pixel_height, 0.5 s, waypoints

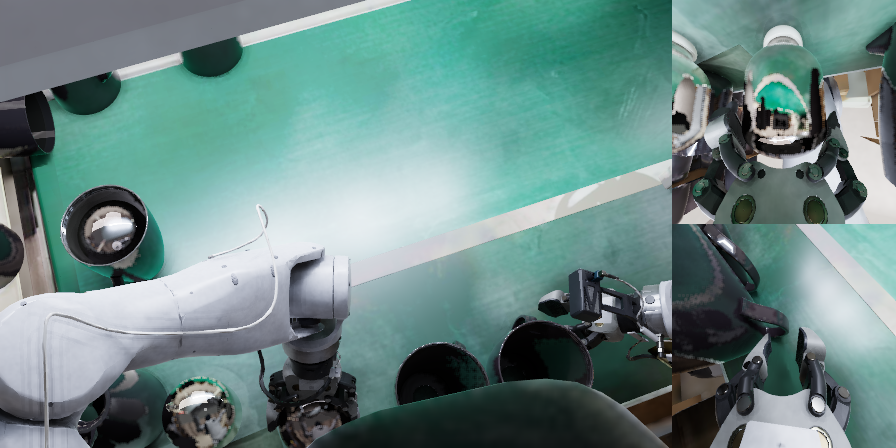R 330 944 181, -80 59 3, 17 17 97, 35. L -30 906 28, 1 80 -60, 100 -1 -1, 108. Camera 1018, 0 94 34, 100 0 0

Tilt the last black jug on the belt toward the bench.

R548319079500500500501 L315408132501500500513
